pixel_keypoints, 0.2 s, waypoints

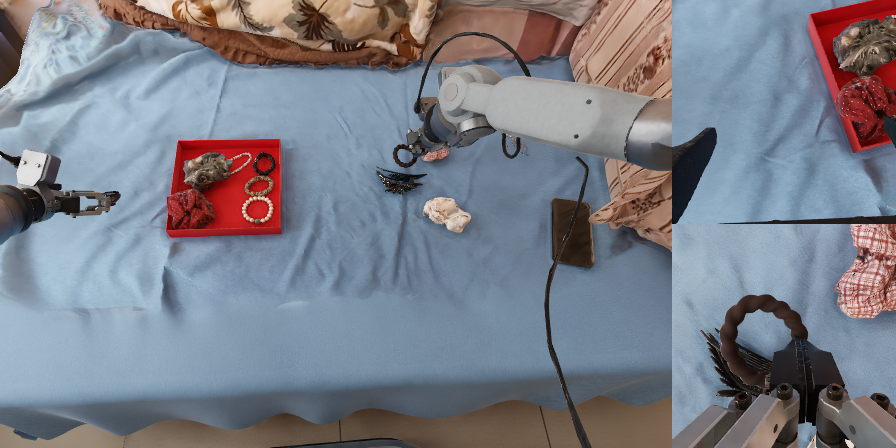R 178 -154 928, -8 16 98, 99 -8 10, 4. L -432 -57 732, 5 -21 98, 99 13 -2, 100. Camera 820, 4 -46 -89

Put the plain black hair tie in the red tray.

R555390479536413481543411482 L207468500291459500223445500
